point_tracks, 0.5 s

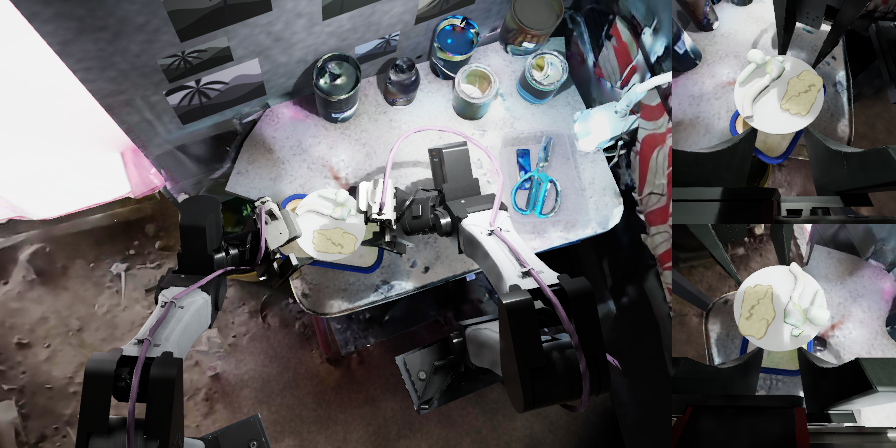R 47 5 1031, -87 9 48, 1 -98 22, 49. L -59 26 1026, 84 -26 47, 41 88 -24, 67. Camera 1051, 0 -23 -97
0: (434.5, 220.2, 0.972)
1: (364.7, 248.3, 1.023)
2: (364.9, 206.7, 1.038)
10: (231.3, 261.8, 0.969)
11: (310.3, 264.0, 1.015)
12: (288.9, 216.6, 1.036)

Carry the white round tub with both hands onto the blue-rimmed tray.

0: (450.6, 216.1, 0.962)
1: (379.6, 256.3, 1.010)
2: (379.8, 191.5, 1.033)
10: (216.6, 270.7, 0.972)
11: (298.1, 280.1, 1.017)
12: (272.6, 222.2, 1.047)
